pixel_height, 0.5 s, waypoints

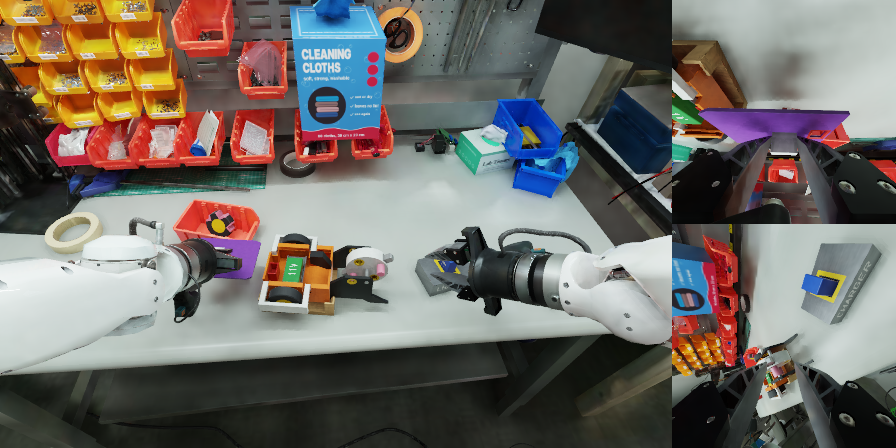R 169 514 384, -58 58 57, 34 81 -47, 32. L -228 551 446, 5 70 72, -100 0 7, 28. Camera 658, 0 73 69, 100 0 0

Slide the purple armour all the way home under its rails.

R434268144500500500499 L225256101500501500472
